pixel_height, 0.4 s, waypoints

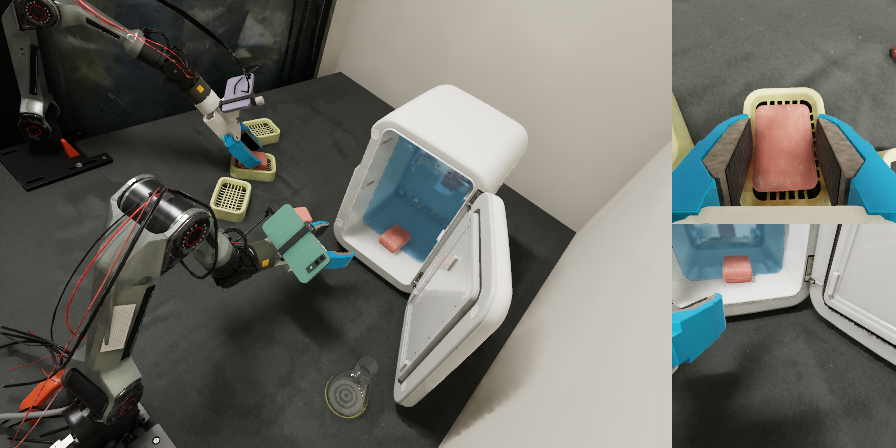R 190 695 637, 74 34 58, 62 -1 -79, 85. L -34 734 944, 68 72 9, 12 0 -99, 54. Camera 786, 19 69 70, 96 -27 0

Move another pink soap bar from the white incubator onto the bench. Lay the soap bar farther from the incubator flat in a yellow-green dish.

R353249105500492500500 L257154058500500497487
